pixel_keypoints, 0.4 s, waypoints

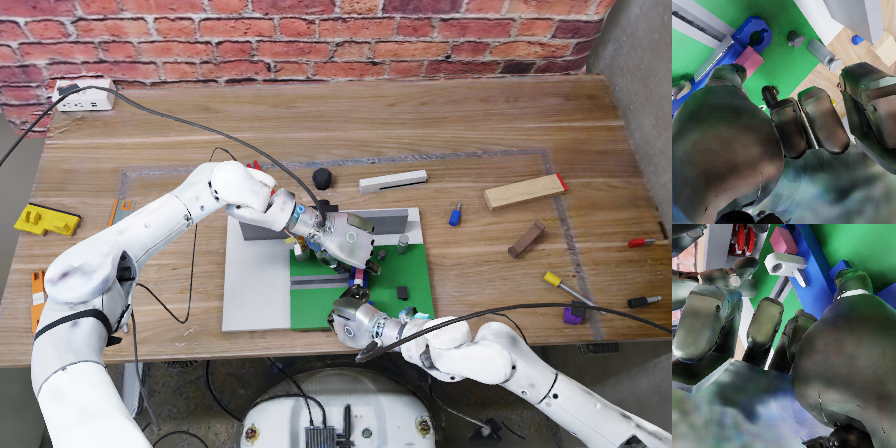R 44 168 1126, 5 -1 100, 99 11 -5, 46, tips 39 -133 242, 41 -190 243, 32 -140 150, 53 -143 142, 67 -149 120. L 44 93 1119, 17 48 86, 99 -6 -16, 26, tips -6 148 237, -6 183 235, 4 149 142, 22 154 132, 41 162 118. Camera 1123, 0 -48 -88

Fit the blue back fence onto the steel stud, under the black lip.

R521639500505620500539626500t500500500i500500500 L430500433465541438440558432i500499500
